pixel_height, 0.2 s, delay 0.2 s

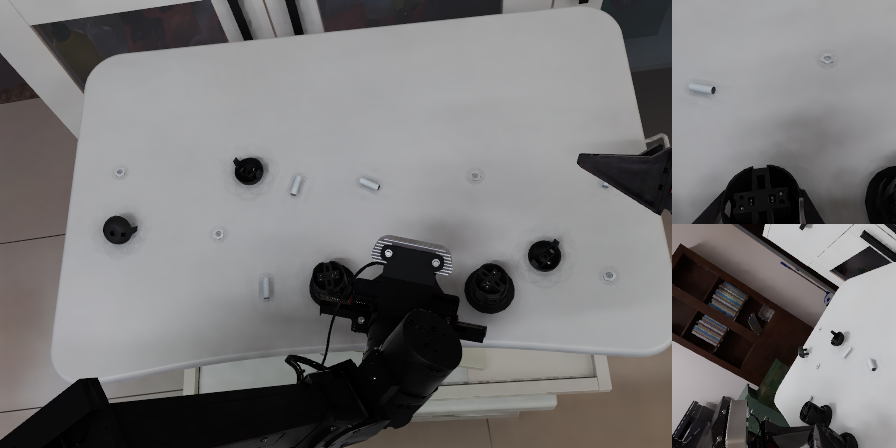R 152 670 350, -95 -4 32, 13 86 49, 49. L -26 803 298, 15 49 86, 97 8 -22, 36. Camera 849, -12 90 41, 99 13 0

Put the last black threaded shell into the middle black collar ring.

R591163179500500500501 L414273042499502500464
